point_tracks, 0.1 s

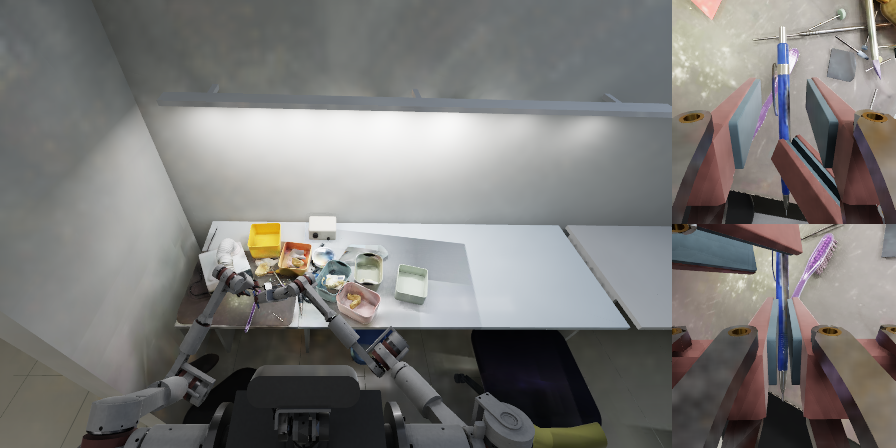R -317 312 1281, -56 30 77, 82 5 57, 5. L -345 278 1297, 9 40 91, 90 -43 10, 29. Camera 1217, 3 -70 -72
0: (269.8, 297.0, 1.188)
1: (255.2, 300.9, 1.273)
2: (261.2, 300.4, 1.288)
10: (241.6, 285.1, 1.187)
11: (257.7, 288.8, 1.299)
12: (246.7, 294.2, 1.295)

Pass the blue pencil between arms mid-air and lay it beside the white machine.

0: (269.8, 297.1, 1.188)
1: (255.8, 300.9, 1.275)
2: (260.5, 300.5, 1.286)
10: (241.9, 285.4, 1.191)
11: (258.0, 289.1, 1.303)
12: (246.8, 294.5, 1.298)
